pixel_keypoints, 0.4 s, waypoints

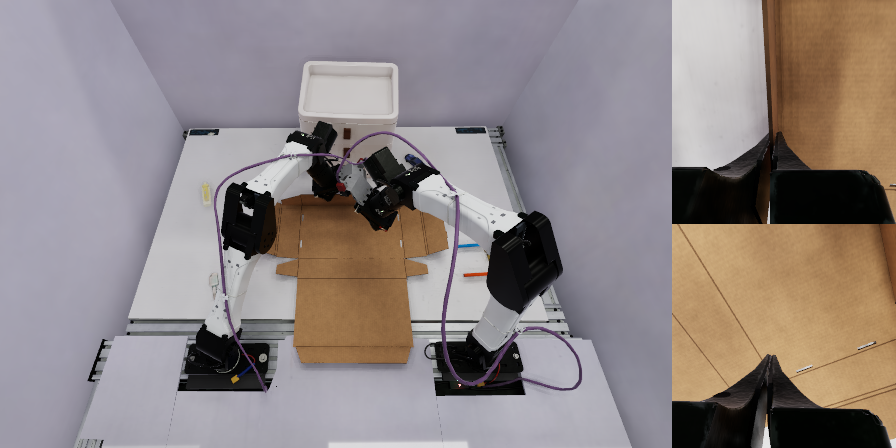R 100 5 859, -37 29 88, 46 -76 45, 0. L -17 -81 982, 45 43 78, 0 88 -48, 3. Camera 853, -2 -51 -86

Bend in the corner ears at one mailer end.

R592427568561466538561459541 L472424505491456512491450507
